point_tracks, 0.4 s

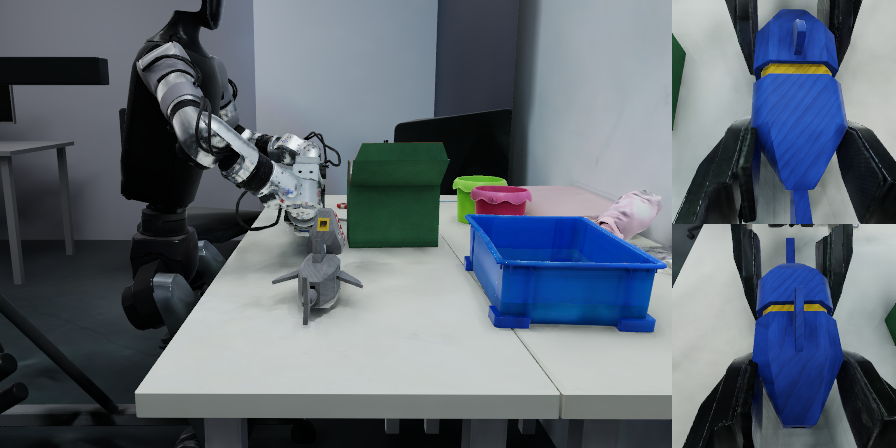R -59 -2 1137, -4 25 97, 100 3 3, 41. L -60 -10 1182, -1 78 -63, -100 -2 -2, 41. Camera 272, 0 -98 -20
0: (304.3, 205.4, 1.021)
1: (289.2, 222.5, 1.136)
2: (321.0, 223.5, 1.138)
10: (308.0, 175.4, 1.257)
11: (290.7, 218.7, 1.181)
12: (321.2, 219.4, 1.182)

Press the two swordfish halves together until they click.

0: (304.4, 205.0, 1.021)
1: (292.8, 222.2, 1.136)
2: (318.0, 222.9, 1.138)
10: (309.3, 175.7, 1.256)
11: (294.3, 218.9, 1.179)
12: (318.7, 219.6, 1.180)
